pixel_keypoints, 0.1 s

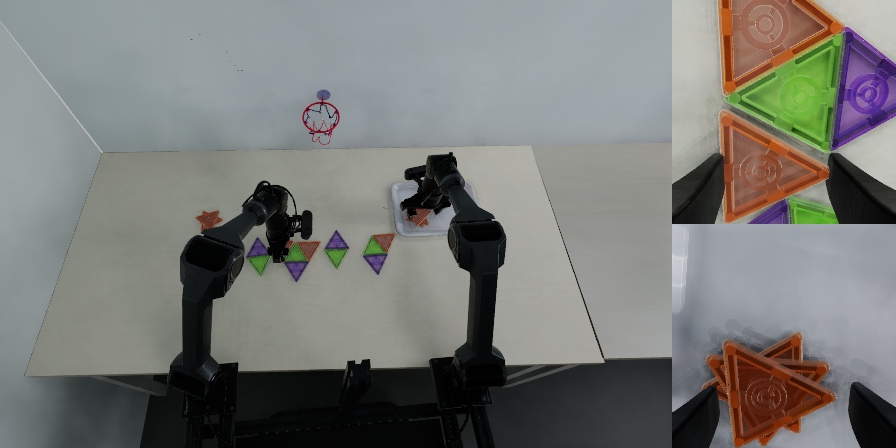R 259 -34 1168, -2 49 87, 96 -23 15, 76. L -154 69 1108, -2 58 81, 3 82 -58, 59. Camera 1024, 2 -49 -87

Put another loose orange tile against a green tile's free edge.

R596449500570489499602478501 L444501504447553506449522501
